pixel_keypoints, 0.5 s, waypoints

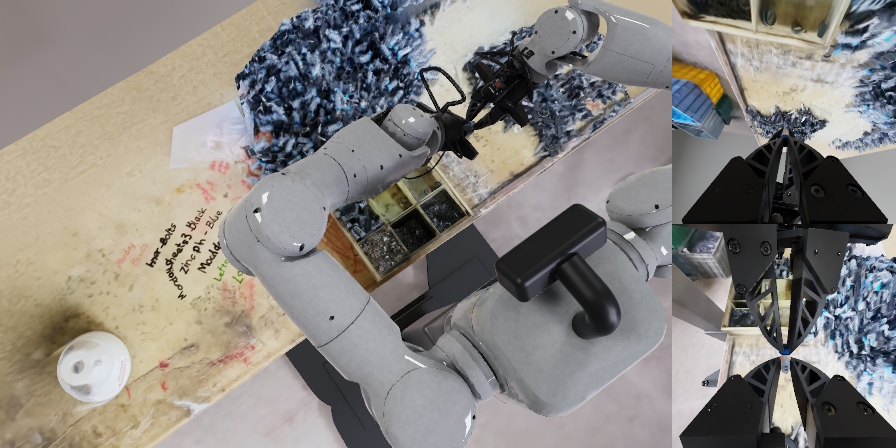R 282 -208 1115, -44 48 76, -56 -81 18, 10. L 256 -196 1093, 59 -23 77, -66 -69 30, 14. Camera 1176, -1 -22 -98

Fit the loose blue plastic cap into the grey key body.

R679287500641352501635341499 L603361504626347502633356506
